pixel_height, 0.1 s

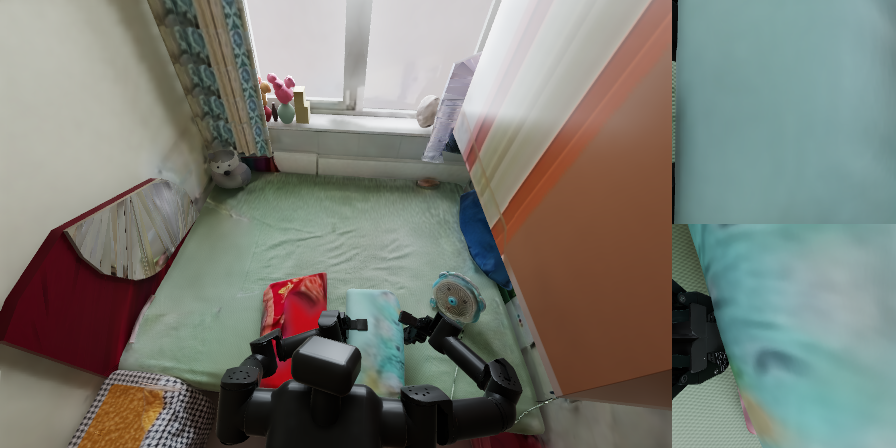R 341 1339 433, -33 94 12, 36 0 93, 0. L 83 1356 428, 29 96 -2, -7 0 -100, 82. Camera 1429, 1 76 65, 100 -1 0

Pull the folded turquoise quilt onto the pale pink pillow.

R407339084500500502500 L346341065500502497500
